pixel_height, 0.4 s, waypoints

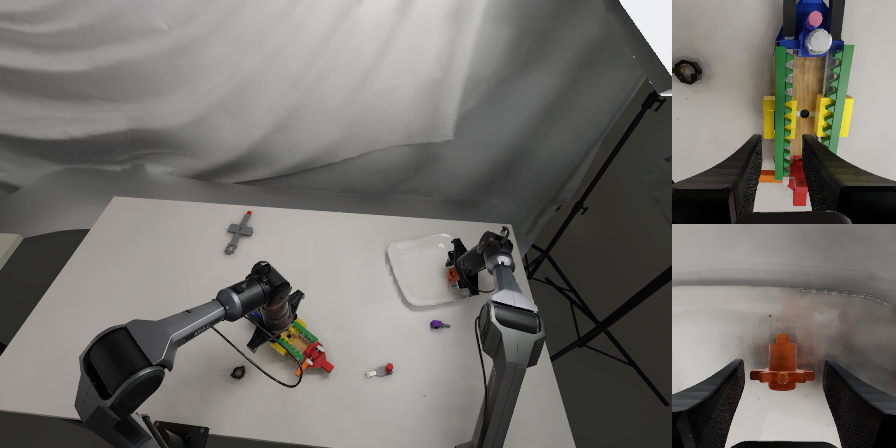R 373 890 549, -12 97 23, 18 25 -95, 59. L -111 809 336, -3 100 2, 60 0 80, 31. Camera 919, 2 77 64, 100 -3 0

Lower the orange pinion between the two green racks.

R454274030501500500501 L279331110499500499500
